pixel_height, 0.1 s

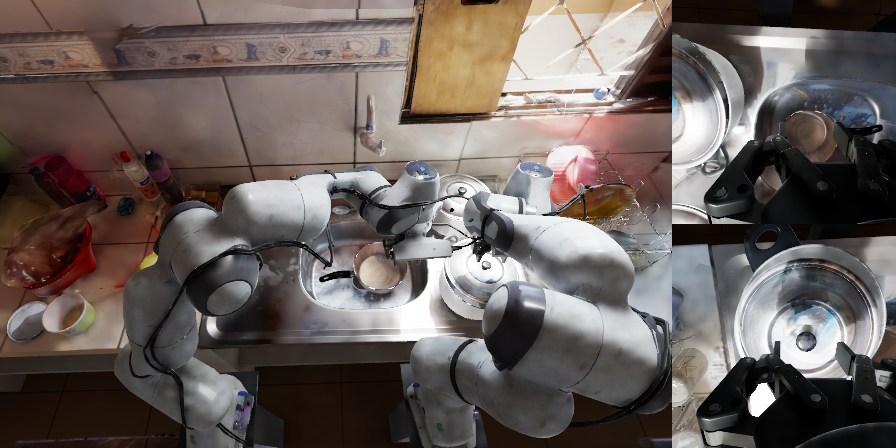R 421 975 482, 2 99 -14, -100 2 3, 66. L 180 960 470, 4 99 -14, -100 3 -7, 58. Camera 1152, -2 85 53, 100 2 0

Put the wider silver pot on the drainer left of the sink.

R486265144500502503501 L407261191500500500499
